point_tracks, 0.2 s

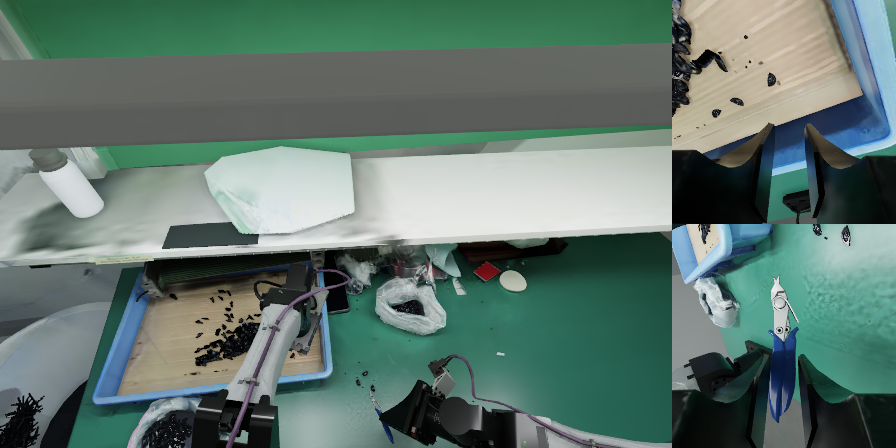R 114 413 666, -71 4 70, 55 65 52, 23. L -95 303 766, 4 52 85, 93 30 -22, 24. Camera 866, 0 -68 -73
0: (442.9, 443.2, 0.582)
1: (384.6, 414.4, 0.655)
2: (394.1, 421.0, 0.677)
10: (289.2, 337.2, 0.664)
11: (305.4, 350.9, 0.762)
12: (289.2, 344.0, 0.771)

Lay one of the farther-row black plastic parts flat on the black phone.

0: (442.9, 443.2, 0.582)
1: (387.2, 416.3, 0.661)
2: (391.6, 419.3, 0.671)
10: (279.8, 337.2, 0.674)
11: (300.2, 349.2, 0.772)
12: (285.7, 340.3, 0.786)
